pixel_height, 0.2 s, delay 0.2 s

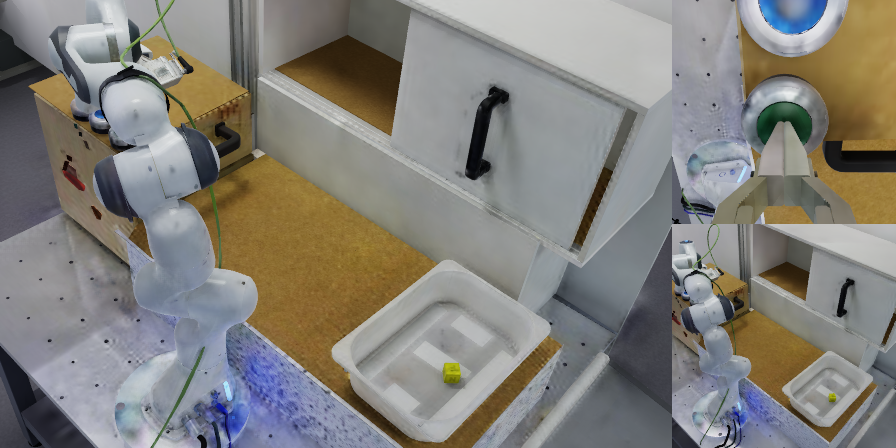R -443 1034 1474, 0 100 -1, 68 1 74, 0. Camera 1300, 4 67 74, 100 -6 0

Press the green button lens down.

R123128257500500500500
